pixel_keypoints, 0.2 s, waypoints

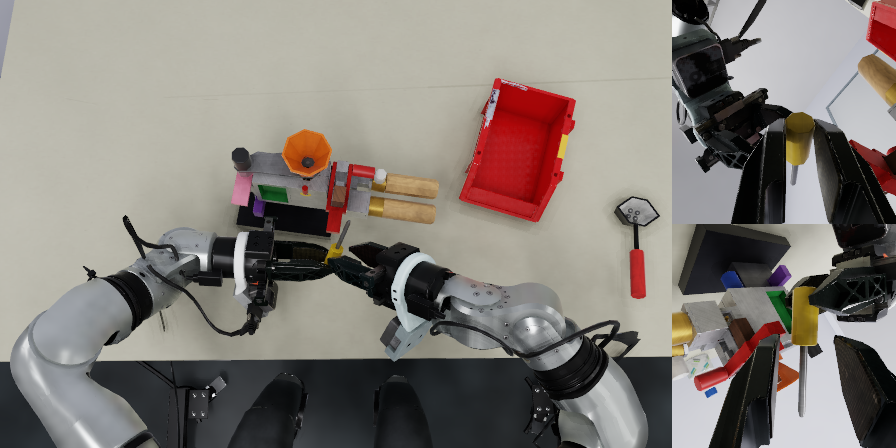R 12 37 669, -70 -23 67, -71 34 -62, 31. L -11 45 696, 100 5 -1, 5 -71 71, 15. Camera 823, 0 -26 -97

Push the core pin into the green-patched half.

R589592511522532512487559509 L389550500491548492490568507
